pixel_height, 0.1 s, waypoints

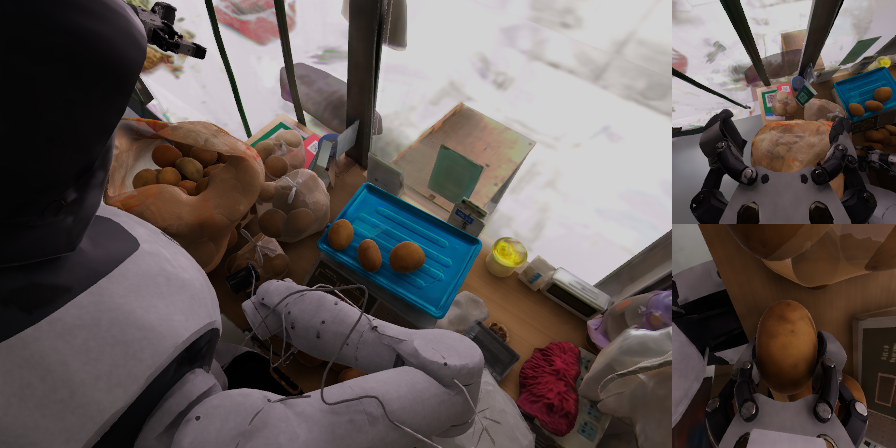R -155 920 315, -19 94 27, 81 0 58, 71. L -287 469 731, 66 57 49, 61 -1 -80, 120. Camera 958, 0 85 53, 100 0 0

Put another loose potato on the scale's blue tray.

R274310078501499501459
